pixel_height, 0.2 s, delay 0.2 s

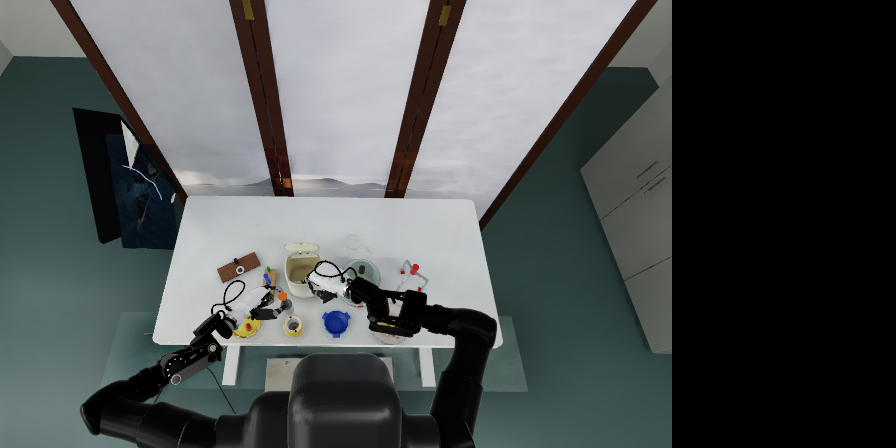R -58 1070 368, -63 72 -30, -57 -17 81, 0, tips -51 136 174, -58 163 193, -58 128 143, -77 133 132, -96 140 122. L -138 1090 339, 94 35 3, -3 -1 100, 17, tips 38 118 197, 41 172 209, 43 126 150, 64 130 145, 85 133 139. Camera 1269, 1 87 49, 100 -1 0

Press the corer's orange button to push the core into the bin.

R317267274547475485500i500500500 L290291216503499508483i500500500
